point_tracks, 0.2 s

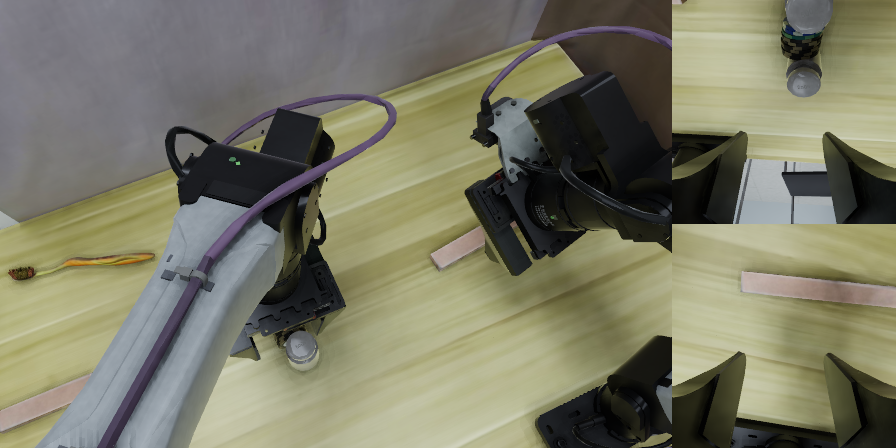R 202 10 639, -28 2 96, 81 -54 25, 64. L -54 113 582, -8 41 91, 91 -34 24, 62. Camera 702, 0 -43 -90
0: (588.9, 232.3, 0.524)
1: (486.2, 253.6, 0.629)
2: (540.3, 213.5, 0.649)
10: (282.8, 299.7, 0.473)
11: (320.0, 318.7, 0.592)
12: (245.5, 349.2, 0.573)

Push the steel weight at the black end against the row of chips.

0: (588.9, 232.5, 0.524)
1: (486.4, 253.7, 0.629)
2: (540.2, 213.8, 0.649)
10: (294.9, 302.6, 0.472)
11: (325.5, 296.3, 0.596)
12: (253.0, 328.9, 0.580)
